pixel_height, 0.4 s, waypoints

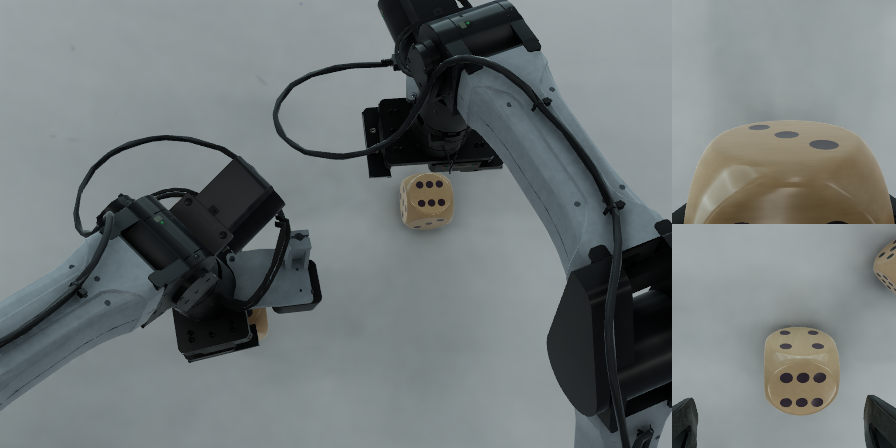R 163 876 341, 1 100 -1, 99 -1 10, 81. L -24 906 190, 25 97 -1, 20 -6 -98, 60. Camera 972, 8 95 30, 100 -9 0

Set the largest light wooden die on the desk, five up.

R432172090483501500499 L234304053507496500460
